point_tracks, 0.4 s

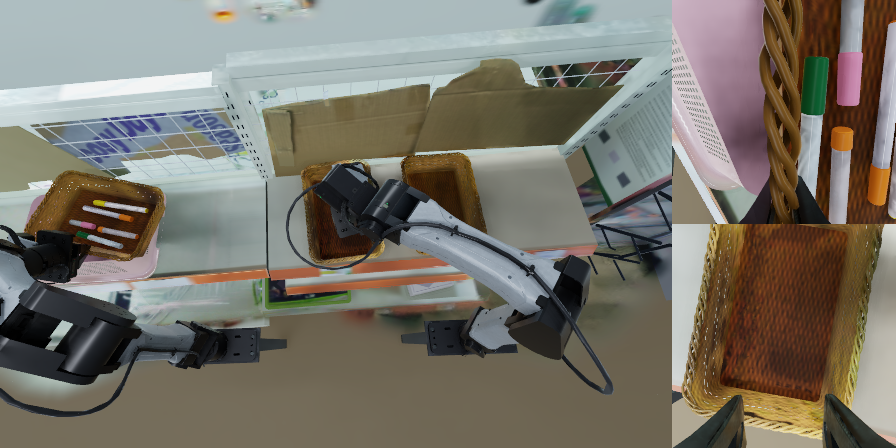R 35 -23 694, -13 -7 99, 95 -29 10, 40. L -580 58 732, -6 -11 99, 19 -98 -10, 7. Camera 846, -3 -34 -94
0: (363.9, 215.4, 0.575)
1: (339.0, 217.2, 0.691)
2: (365.0, 209.3, 0.697)
10: (38.1, 260.9, 0.613)
11: (84.1, 243.3, 0.731)
12: (82.8, 254.9, 0.734)

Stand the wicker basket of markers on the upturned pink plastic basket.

0: (363.9, 215.5, 0.575)
1: (338.9, 217.2, 0.691)
2: (365.1, 209.3, 0.697)
10: (11.8, 259.1, 0.608)
11: (53.8, 243.6, 0.724)
12: (55.0, 252.2, 0.726)
